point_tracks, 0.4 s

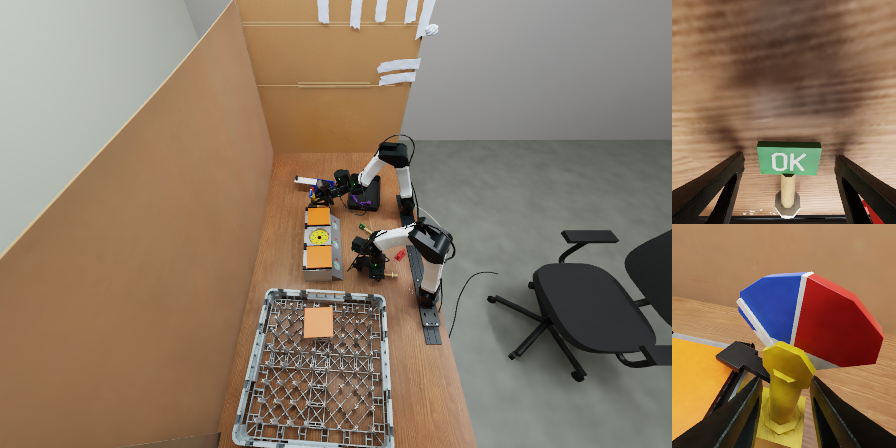R -110 -122 1273, -93 36 10, -25 -80 54, 38. L 196 225 1143, 21 62 76, 16 -79 60, 71. Camera 1060, 0 -61 -79
0: (336.3, 191.5, 1.261)
1: (315.7, 204.4, 1.258)
2: (313.4, 195.9, 1.289)
10: (376.3, 259.6, 1.052)
11: (379.1, 264.1, 1.171)
12: (377.9, 282.0, 1.116)

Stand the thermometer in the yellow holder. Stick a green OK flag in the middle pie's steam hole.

0: (349.4, 185.5, 1.247)
1: (329.2, 199.9, 1.242)
2: (325.9, 190.1, 1.279)
10: (376.0, 259.4, 1.052)
11: (378.6, 270.3, 1.150)
12: (378.3, 274.2, 1.139)
